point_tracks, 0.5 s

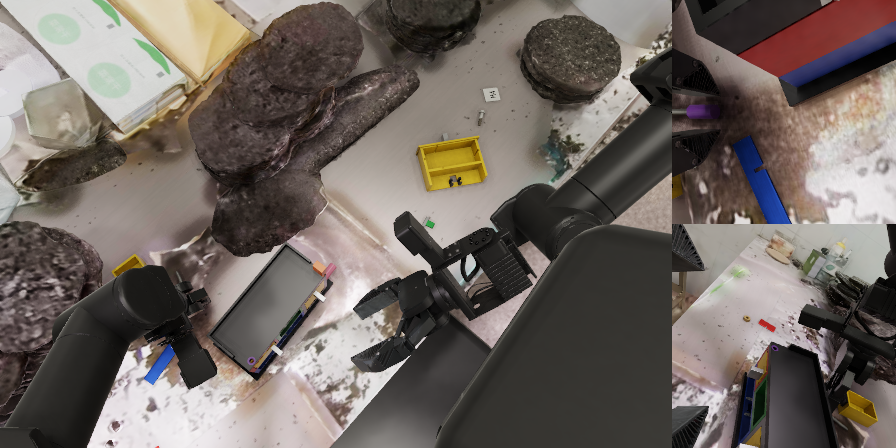R 17 174 746, -80 51 32, 6 -46 88, 108. L -269 153 921, -9 16 98, -87 47 -15, 33. Camera 946, 0 -31 -95
0: (415.3, 303.1, 0.707)
1: (345.4, 371.0, 0.689)
2: (348.8, 313.5, 0.802)
10: (175.6, 306.9, 0.803)
11: (177.2, 313.7, 0.917)
12: (203.4, 299.5, 0.926)

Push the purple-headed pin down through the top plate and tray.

0: (415.4, 303.1, 0.707)
1: (345.6, 371.2, 0.689)
2: (348.8, 313.6, 0.802)
10: (176.6, 307.1, 0.810)
11: (186.3, 309.4, 0.927)
12: (196.1, 304.1, 0.930)
